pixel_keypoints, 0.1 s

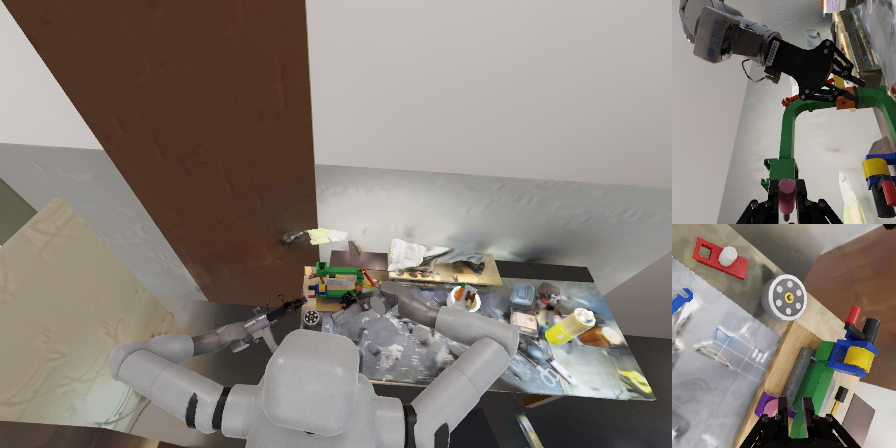R 27 314 1151, -50 30 81, -41 -91 8, 13. L -116 276 1070, 88 -44 17, 6 46 89, 14. Camera 1193, 2 -65 -76

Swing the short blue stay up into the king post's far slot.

R519625496506636498499623494 L438638500469614494467613506
